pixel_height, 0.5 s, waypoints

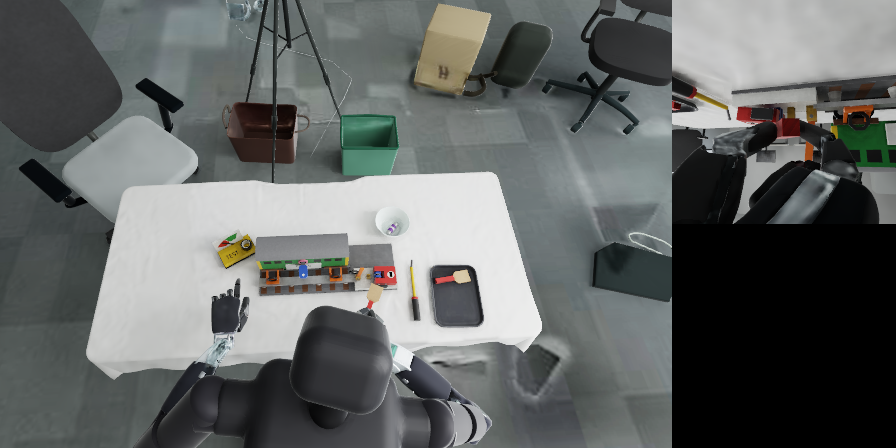R 109 1118 279, 16 57 81, -98 0 20, 14, tips 17 22 127, 21 68 146, 6 39 86, -11 34 83, -29 33 81. L -252 1035 325, -7 55 83, -16 -83 53, 54, tips -35 -2 127, -36 79 145, -11 34 85, 6 36 82, 22 39 80. Camera 1197, 1 89 46, 100 -2 0

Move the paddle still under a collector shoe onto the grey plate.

R419304071497569502486t500500500i500500500 L240290161500500500506t500500500i500499500r500500500
